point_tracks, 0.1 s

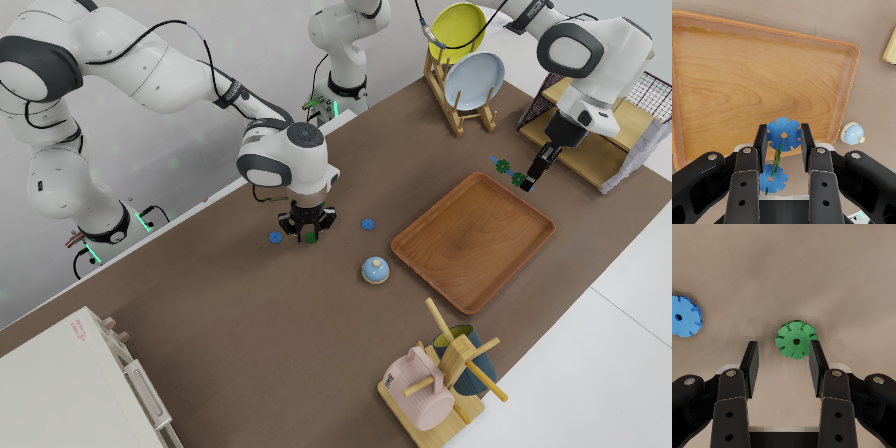R -72 29 1103, -4 58 81, 98 -13 14, 41. L 430 -91 978, -31 75 58, -57 34 -75, 32. Camera 957, -1 -55 -83
0: (307.2, 206.6, 1.006)
1: (295.6, 237.3, 1.099)
2: (319.6, 234.0, 1.108)
10: (561.0, 136.7, 0.909)
11: (525.2, 186.3, 0.959)
12: (531.0, 180.2, 0.998)

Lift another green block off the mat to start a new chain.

0: (310.3, 205.7, 1.008)
1: (299.0, 235.7, 1.103)
2: (322.9, 231.9, 1.112)
10: (550.9, 150.5, 0.939)
11: (520.4, 195.2, 1.008)
12: (522.5, 191.8, 1.023)
